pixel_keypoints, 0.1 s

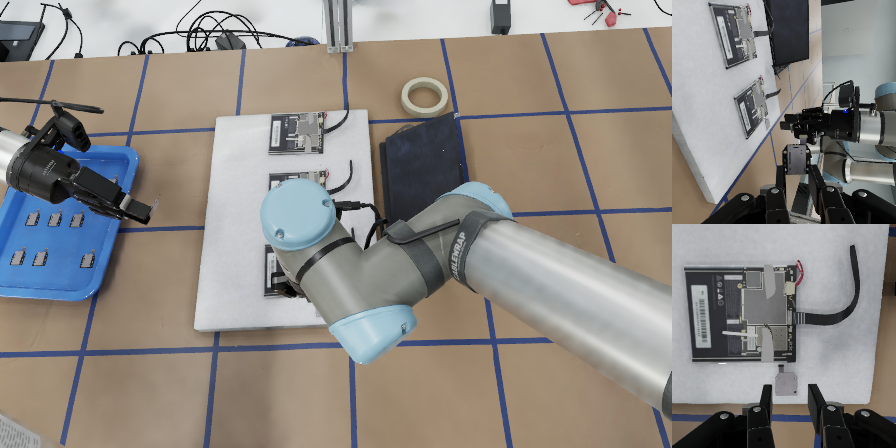R -25 116 716, 5 42 91, 100 -7 -2, 34. L -300 -16 669, 90 40 16, 30 -31 -90, 24. Camera 778, -5 -41 -91

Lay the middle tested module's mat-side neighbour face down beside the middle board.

R478570500467606500502603500 L221409449301429432306439403
